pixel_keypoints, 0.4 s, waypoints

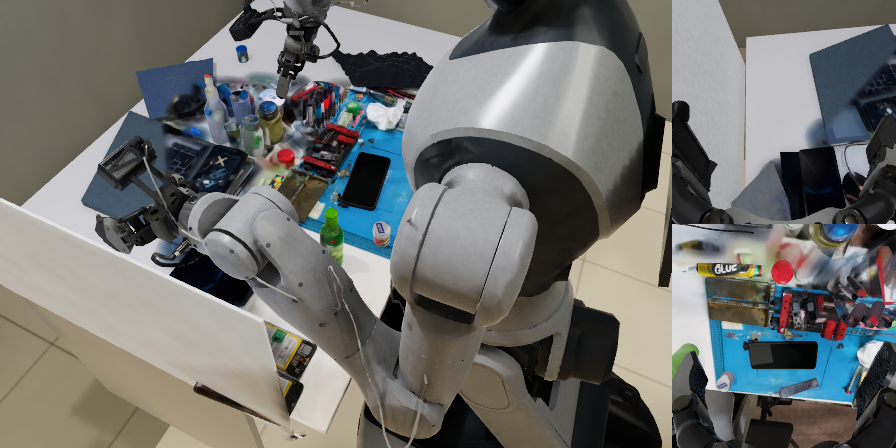R -88 -288 1035, -23 55 80, 30 -75 60, 121. L -300 -32 772, -81 -17 56, 51 -67 53, 121. Camera 868, 0 -62 -78

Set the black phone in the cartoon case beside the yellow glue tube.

R474232479458345480481280481 L343459454317389448247483440
